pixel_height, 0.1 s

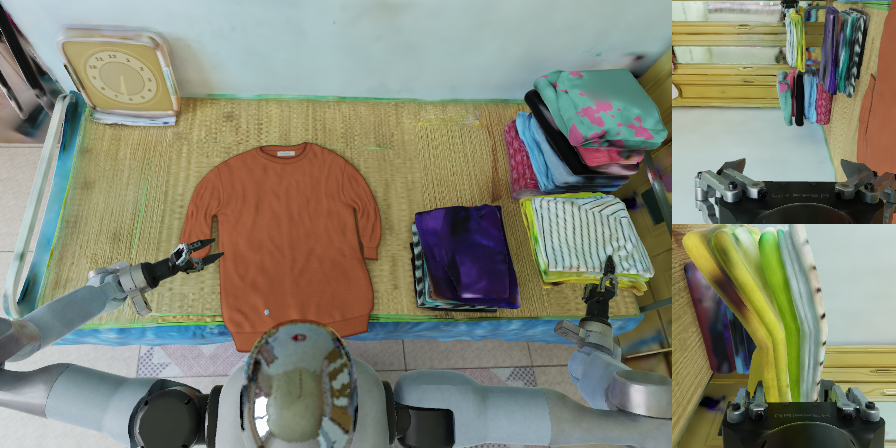R 775 1059 372, 38 5 92, 2 -100 4, 48. L -235 1072 399, 90 -3 42, 3 100 1, 102. Camera 1318, 6 91 40, 100 -6 0

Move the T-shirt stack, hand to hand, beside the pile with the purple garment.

R613262259501503498455 L220247246500500500501
